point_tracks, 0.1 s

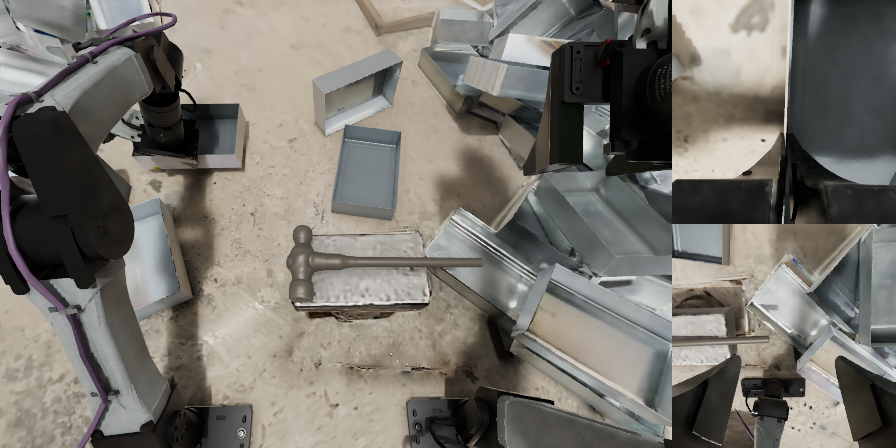R 256 -66 324, -2 -2 100, 100 1 2, 87. L -300 -128 625, -36 33 87, -3 -94 34, 3. Camera 559, 2 -44 -90
0: (718.8, 129.1, 0.204)
1: (525.7, 161.8, 0.323)
2: (623.8, 162.8, 0.325)
10: (187.2, 126.8, 0.520)
11: (191.8, 157.5, 0.628)
12: (190.4, 167.1, 0.621)

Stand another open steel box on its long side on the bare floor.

0: (718.9, 129.2, 0.204)
1: (525.7, 161.9, 0.323)
2: (623.9, 162.9, 0.325)
10: (180.9, 113.1, 0.493)
11: (186.9, 144.7, 0.602)
12: (186.0, 153.7, 0.597)
